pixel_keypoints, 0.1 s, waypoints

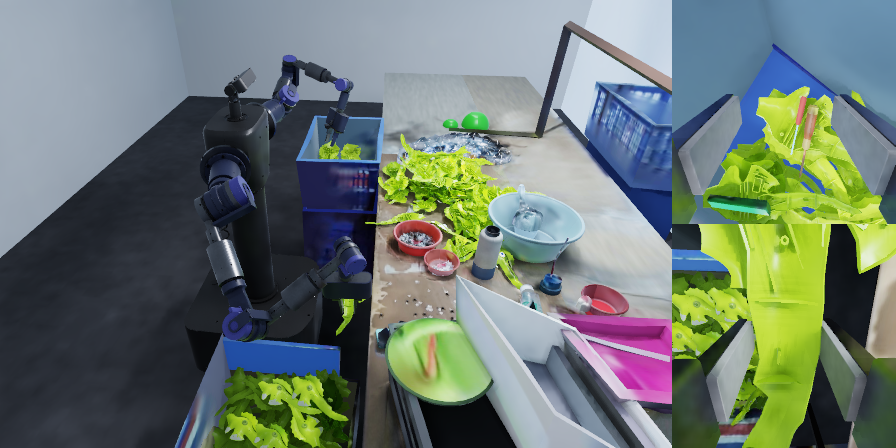R 43 289 1499, 7 73 68, 99 0 -10, 36. L -34 -440 2380, -31 87 39, -47 -50 73, 53. Camera 1135, 0 -83 -56

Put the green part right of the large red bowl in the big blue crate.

R493597484490634480496633485 L501347500491376500497383500
